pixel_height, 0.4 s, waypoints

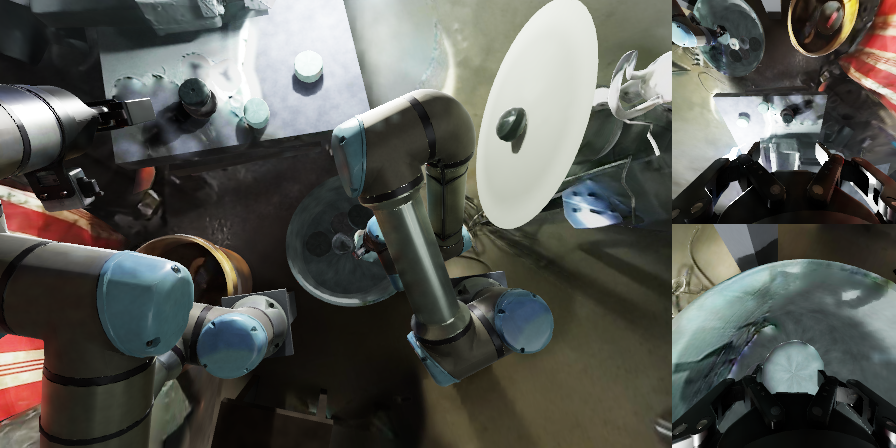R 116 1155 69, -1 100 -8, -78 -6 -62, 81. L -309 468 212, -7 87 49, -99 0 -14, 87. Camera 1369, 0 99 12, 100 0 0

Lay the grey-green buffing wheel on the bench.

R360222378505508499460 L114113902500500500501
